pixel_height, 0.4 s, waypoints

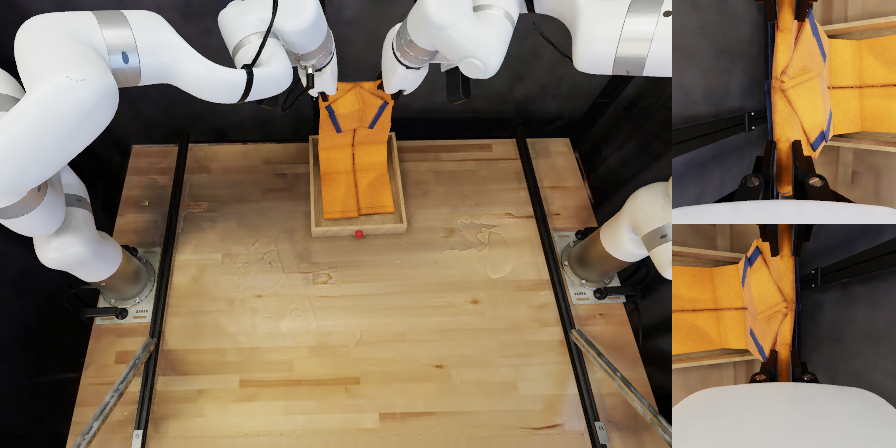R 103 685 656, -19 91 37, -3 -38 92, 12. L -15 688 655, 16 91 38, 3 38 -92, 12. Camera 964, 0 90 43, 100 0 0

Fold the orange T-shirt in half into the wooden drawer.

R385093256504499500488 L330095252503500501488
